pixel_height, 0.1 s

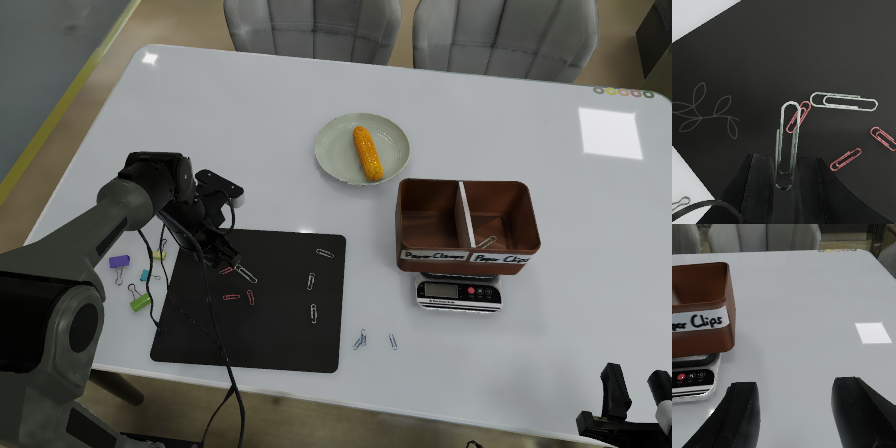R 352 556 128, 16 32 93, 99 -3 -16, 36. L -208 664 351, 3 100 2, 81 -1 -59, 8. Camera 733, 0 85 53, 100 0 0

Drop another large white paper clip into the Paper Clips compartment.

R637381177500500500501 L254254094509504489496
